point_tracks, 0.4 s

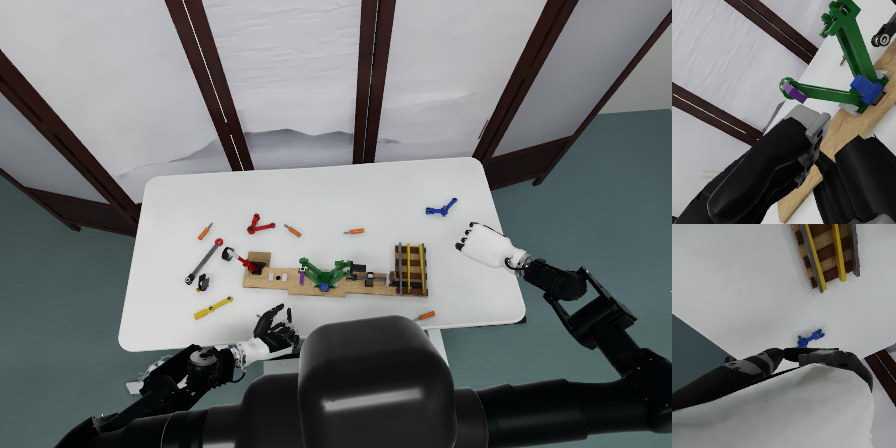R 334 60 1012, 0 13 99, -89 -46 6, 0, tips -17 148 181, -14 172 188, -25 143 149, -46 148 144, -68 151 138. L -132 217 1036, 16 -82 55, 56 53 63, 18, tips 45 121 189, 45 180 195, 49 130 149, 69 135 140, 89 138 130. Camera 1143, 0 -47 -88
0: (485.2, 244.0, 0.893)
1: (471.0, 249.5, 1.011)
2: (463.9, 245.9, 1.012)
3: (-0.017, 0.148, 0.181)
4: (-0.014, 0.172, 0.188)
5: (-0.025, 0.143, 0.149)
6: (-0.046, 0.148, 0.144)
7: (-0.068, 0.151, 0.138)
10: (274.1, 353.4, 0.970)
11: (289.9, 310.3, 1.048)
12: (280.6, 304.5, 1.024)
13: (0.045, 0.121, 0.189)
14: (0.045, 0.180, 0.195)
15: (0.049, 0.130, 0.149)
16: (0.069, 0.135, 0.140)
17: (0.089, 0.138, 0.130)

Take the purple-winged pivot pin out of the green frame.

0: (485.1, 243.9, 0.893)
1: (470.9, 249.6, 1.011)
2: (463.8, 246.0, 1.012)
3: (-0.017, 0.147, 0.182)
4: (-0.014, 0.171, 0.188)
10: (282.2, 348.2, 0.954)
11: (294.2, 307.1, 1.044)
12: (283.3, 301.9, 1.027)
13: (0.045, 0.122, 0.189)
14: (0.045, 0.181, 0.194)
